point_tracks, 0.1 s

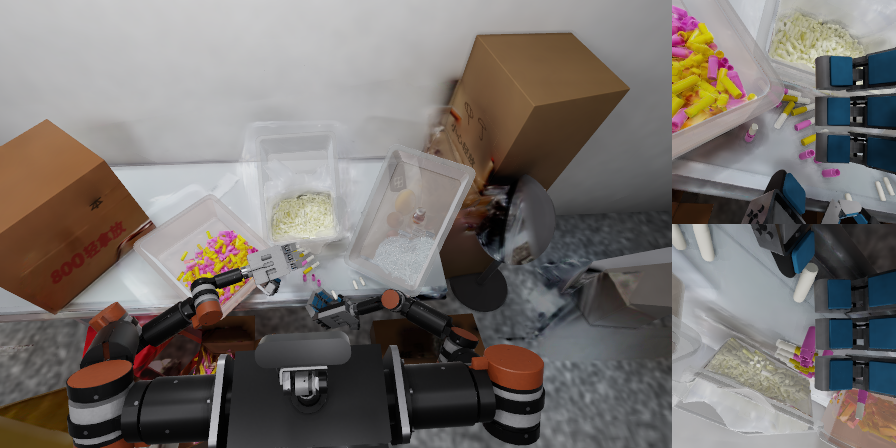R -11 288 1438, -5 -67 74, 100 -2 5, 13, tips -98 -72 131, -87 -93 123, -62 -110 119, -36 -124 114. L -193 179 1304, -17 19 97, 62 -74 26, 20, tips -100 70 133, -91 102 127, -64 116 124, -36 127 116. Camera 1370, 1 -53 -84
0: (334.6, 323.5, 1.348)
1: (329.1, 297.1, 1.437)
2: (337.3, 296.9, 1.438)
3: (-0.098, -0.072, 0.131)
4: (-0.087, -0.093, 0.123)
5: (-0.062, -0.110, 0.119)
6: (-0.036, -0.124, 0.114)
10: (283.2, 272.1, 1.188)
11: (285.7, 269.8, 1.309)
12: (278.4, 278.5, 1.299)
13: (-0.100, 0.070, 0.133)
14: (-0.091, 0.102, 0.127)
15: (-0.064, 0.116, 0.124)
16: (-0.036, 0.127, 0.116)

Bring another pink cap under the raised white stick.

0: (334.8, 323.4, 1.348)
1: (330.5, 297.1, 1.437)
2: (335.9, 296.9, 1.438)
4: (-0.085, -0.090, 0.120)
5: (-0.057, -0.101, 0.111)
6: (-0.032, -0.115, 0.105)
10: (283.2, 272.2, 1.188)
11: (286.0, 269.6, 1.309)
12: (278.2, 278.9, 1.298)
13: (-0.101, 0.070, 0.133)
15: (-0.064, 0.115, 0.124)
